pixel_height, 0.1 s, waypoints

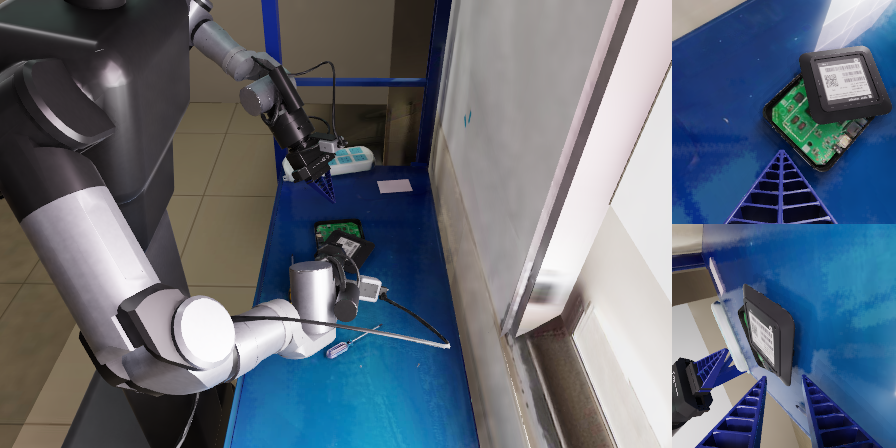R -12 749 756, 15 53 84, -24 84 -49, 34. L -7 724 945, 52 76 -39, -60 1 -80, 0. Camera 786, 0 65 76, 100 0 0

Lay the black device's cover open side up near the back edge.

R331265024500501501501 L333200062499500500500
